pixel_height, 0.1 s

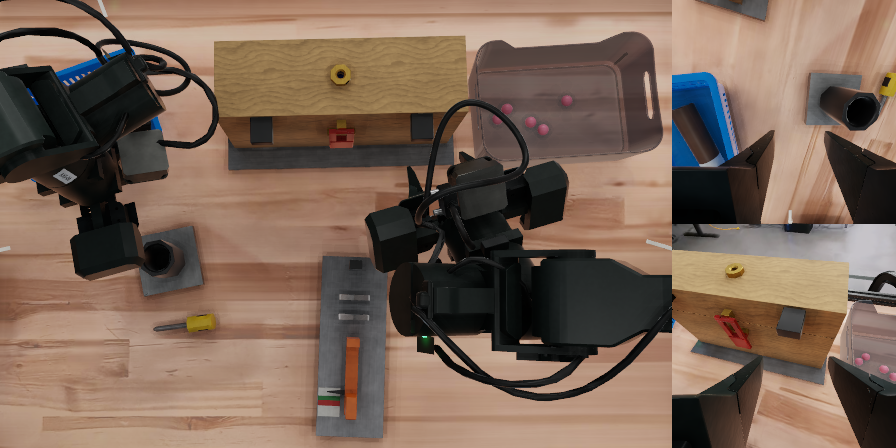R 100 712 129, -27 62 74, 96 7 28, 50. L -227 765 107, 11 99 -12, 25 -15 -96, 38. Camera 858, 0 99 11, 100 0 0

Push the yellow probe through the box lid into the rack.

R445171149499499500499 L123199094500500500499
